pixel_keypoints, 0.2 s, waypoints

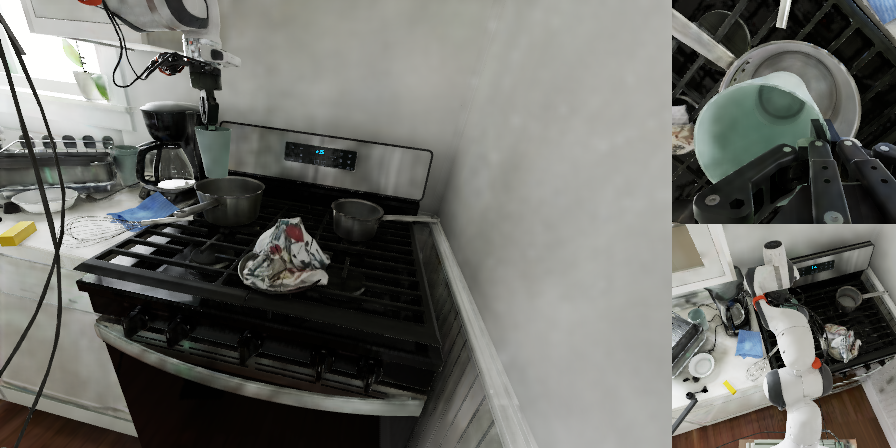R -345 -245 749, -6 94 34, -55 -31 77, 4. Camera 412, 12 -90 -43

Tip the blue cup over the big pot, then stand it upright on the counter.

R371296500376368505374367496
